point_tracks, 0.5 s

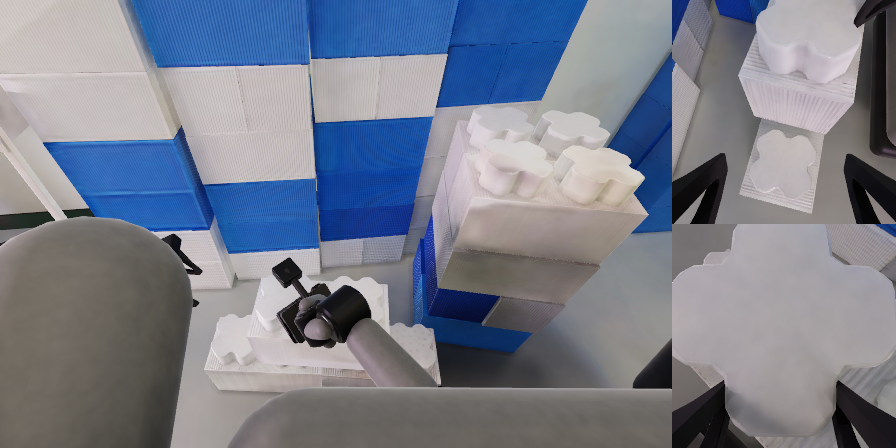R -77 185 695, -38 24 89, 75 -48 45, 59. L -292 129 684, 74 36 57, 19 71 -68, 75. Base. Camera 1019, 0 -70 -72
0: (318.1, 312.1, 0.587)
1: (283.6, 324.2, 0.677)
2: (314.1, 301.3, 0.712)
10: (130.8, 270.7, 0.615)
11: (192.0, 307.0, 0.651)
12: (196.8, 268.3, 0.716)
base: (0.000, 0.000, 0.000)

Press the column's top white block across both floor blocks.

0: (318.4, 315.6, 0.597)
1: (292.3, 321.1, 0.695)
2: (306.8, 310.0, 0.713)
10: (130.8, 270.6, 0.615)
11: (191.9, 307.1, 0.651)
12: (196.7, 268.0, 0.717)
